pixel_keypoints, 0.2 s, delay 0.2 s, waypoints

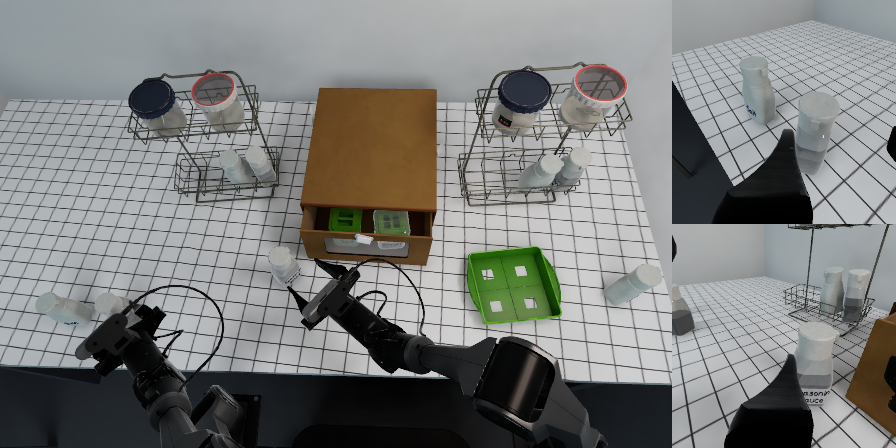R -58 107 836, -70 -49 51, 68 -68 28, 69. L -424 189 817, -67 -34 66, 65 -70 29, 69. Camera 915, -9 -45 -89

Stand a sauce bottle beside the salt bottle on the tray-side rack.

R499622526441594524474544524 L302687520300612518262667517
